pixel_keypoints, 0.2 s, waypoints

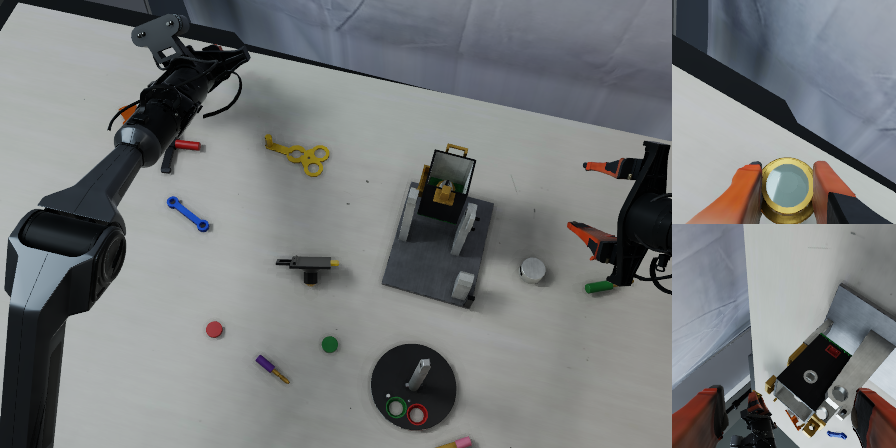R 307 -31 780, -43 -31 85, -14 95 27, 70. L -201 -266 1030, 9 -52 85, 93 -27 -26, 26. Camera 895, 0 -42 -91

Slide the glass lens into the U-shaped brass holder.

R839508500760411501743511499 L375296488409247484398254481
